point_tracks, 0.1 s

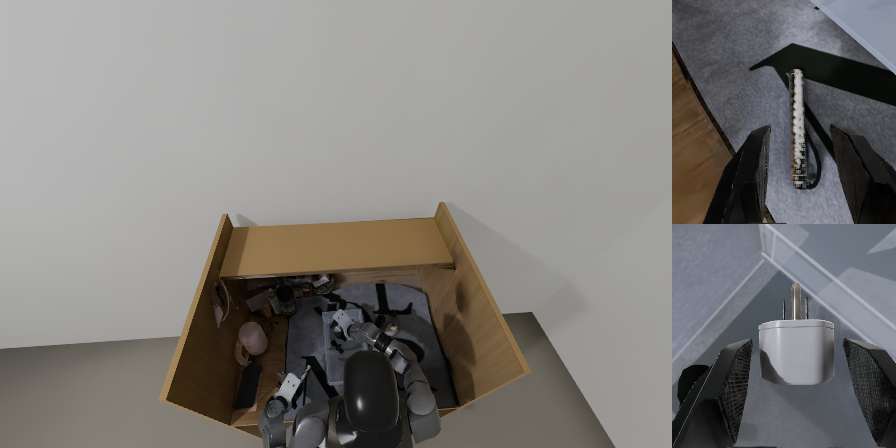R 17 442 1084, -43 27 86, 69 -52 51, 52. L -134 558 912, 32 -2 95, 86 43 -28, 35. Camera 1111, -2 -69 -72
0: (353.9, 331.7, 0.980)
1: (334.0, 335.5, 1.065)
2: (345.7, 323.0, 1.102)
10: (280.1, 405.3, 0.798)
11: (304.5, 386.7, 0.904)
12: (291.7, 377.3, 0.919)

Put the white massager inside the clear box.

0: (352.9, 332.0, 0.979)
1: (333.0, 335.9, 1.064)
2: (344.7, 322.9, 1.101)
10: (280.1, 405.3, 0.798)
11: (304.5, 386.8, 0.904)
12: (291.6, 377.4, 0.919)
